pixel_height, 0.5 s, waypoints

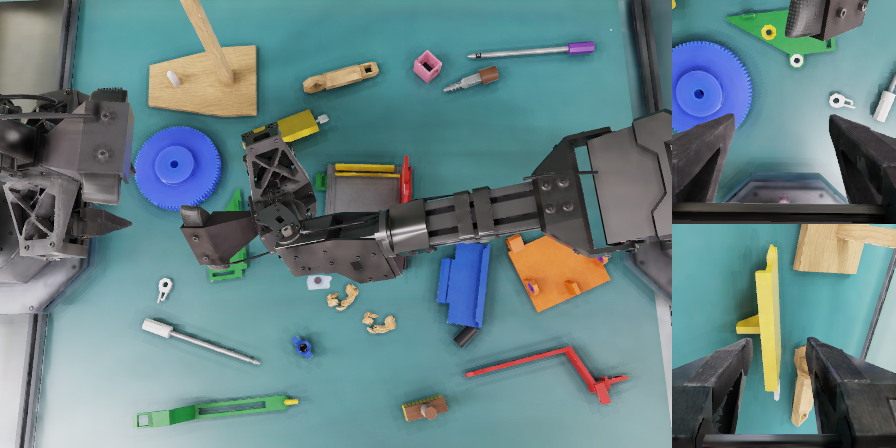R -116 723 258, -26 66 71, -22 -76 62, 30. L -247 569 162, 33 95 0, 1 0 -100, 51. Camera 792, -4 97 22, 100 5 0

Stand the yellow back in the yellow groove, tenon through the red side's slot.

R273161064500500500501 L123196224500500500499
